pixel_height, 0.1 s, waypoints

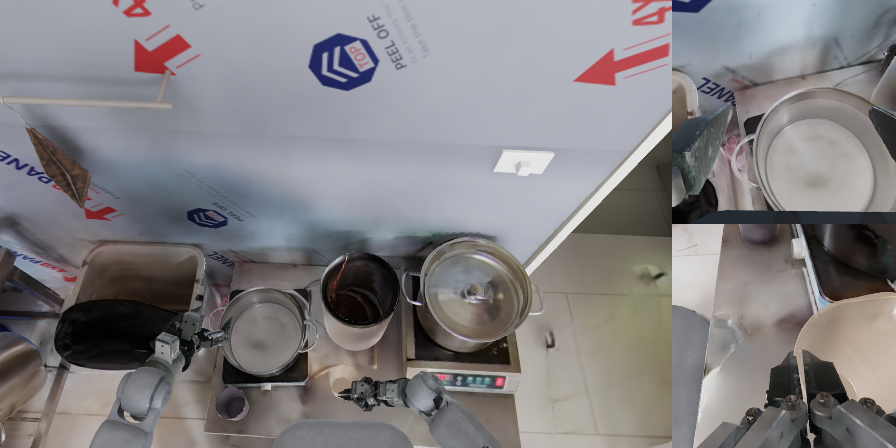R 27 1406 218, -72 69 9, 3 -9 100, 6. L -304 1136 380, 26 58 77, 95 0 -32, 88. Camera 1550, 1 87 50, 100 -1 0

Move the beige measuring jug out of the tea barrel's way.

R341394145500501500494
